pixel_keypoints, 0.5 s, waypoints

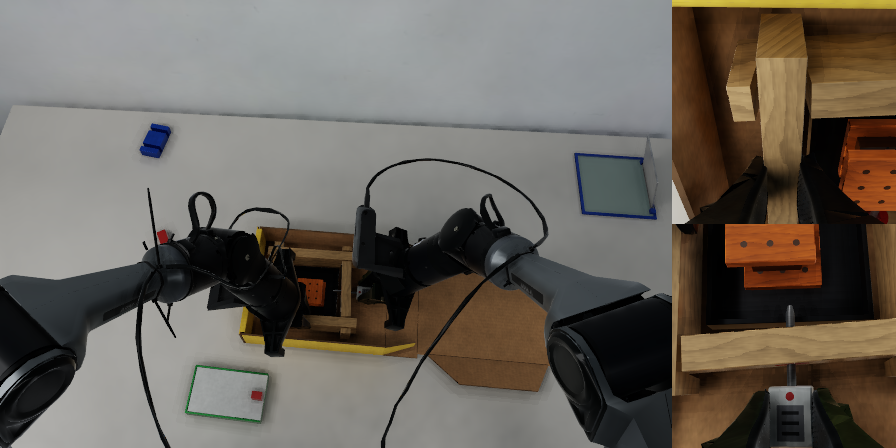R 47 99 838, -51 35 79, 9 -89 46, 17. L -50 134 811, 35 45 82, 8 -89 45, 14. Camera 821, 0 -46 -89

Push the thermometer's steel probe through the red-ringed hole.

R580565500530612504530590497 L431600502469622506466668498
